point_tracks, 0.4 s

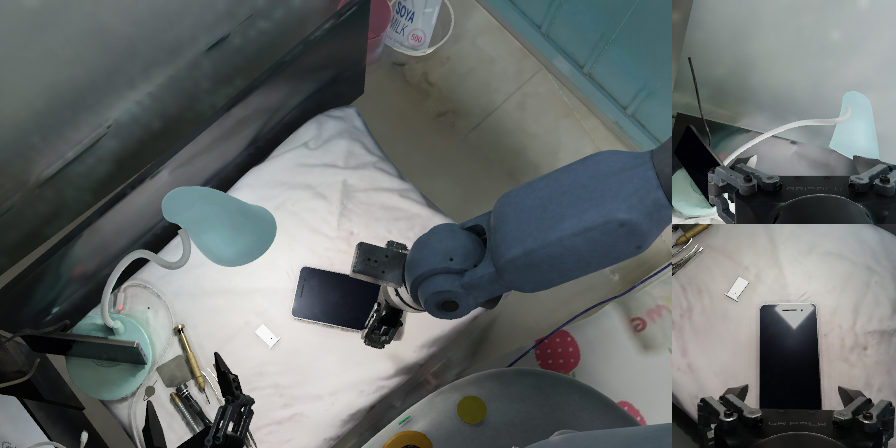R 48 104 1324, -25 18 95, 24 -94 24, 96. L -171 168 1068, -31 -76 57, 76 -56 -33, 104. Camera 1352, 0 -25 -97
0: (397.9, 289.5, 1.210)
1: (361.2, 340.8, 1.310)
2: (380.5, 259.6, 1.338)
10: (207.2, 474.2, 0.999)
11: (221.8, 346.9, 1.048)
12: (142.9, 403.7, 1.088)

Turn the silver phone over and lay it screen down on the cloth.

0: (394.6, 292.4, 1.215)
1: (359.4, 343.3, 1.315)
2: (378.6, 262.4, 1.343)
10: (208.0, 476.3, 1.001)
11: (223.9, 349.2, 1.049)
12: (145.4, 405.2, 1.091)
